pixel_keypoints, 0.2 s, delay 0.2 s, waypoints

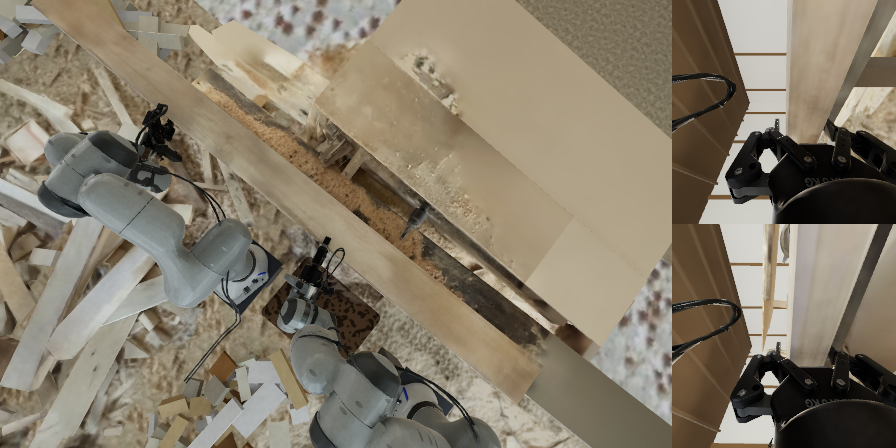R -26 55 1067, 44 -89 12, 1 14 99, 75. L -654 -440 1141, 33 -94 12, 0 13 99, 76. Camera 1094, 0 -14 -99

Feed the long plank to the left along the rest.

R476571495490524500491526491 L319372496338339492325322502
